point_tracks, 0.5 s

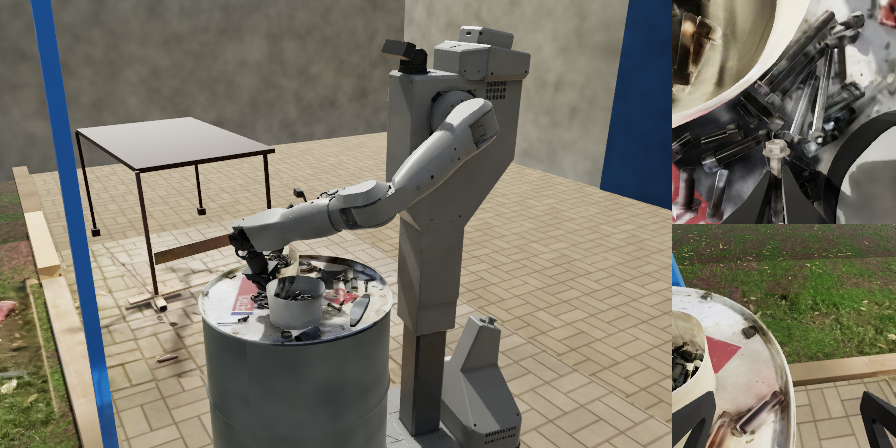R -183 1 2134, -88 42 -19, -35 -34 87, 89. L -200 203 1861, 35 79 50, 81 1 -58, 7. Camera 875, 0 -94 -34
0: (314.6, 210.3, 2.158)
1: (288.9, 229.7, 2.087)
2: (280.4, 219.4, 2.182)
10: (255.7, 259.7, 1.802)
11: (275.0, 289.6, 1.854)
12: (268.4, 289.0, 1.869)

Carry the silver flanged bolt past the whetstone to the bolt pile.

10: (255.3, 261.5, 1.806)
11: (273.9, 291.1, 1.859)
12: (269.0, 290.7, 1.871)
